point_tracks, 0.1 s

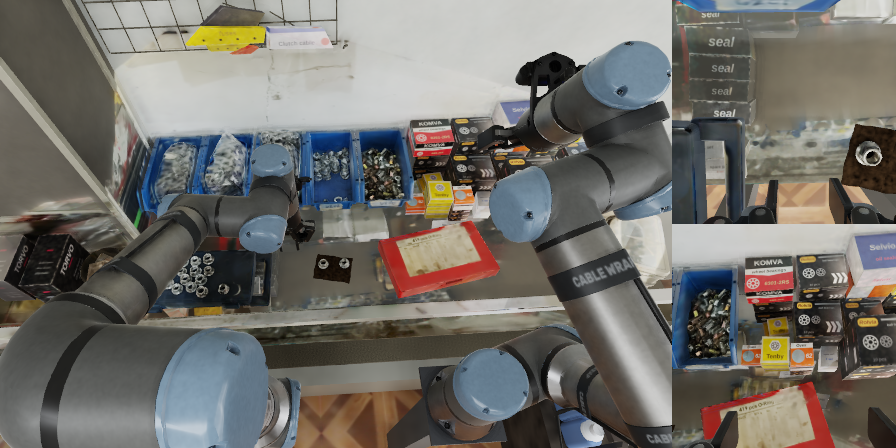R 322 -140 747, -1 8 100, 100 -2 1, 87. L -115 53 988, 1 55 84, 100 -5 2, 38. Camera 964, -1 -54 -84
0: (541.6, 128.6, 0.628)
1: (479.7, 149.6, 0.747)
2: (536.8, 148.4, 0.748)
10: (283.6, 218.3, 0.887)
11: (301.2, 244.8, 0.988)
12: (277.9, 246.0, 0.987)

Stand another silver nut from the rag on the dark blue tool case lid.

10: (334.1, 226.1, 0.924)
11: (346.2, 250.8, 1.025)
12: (323.6, 252.0, 1.024)
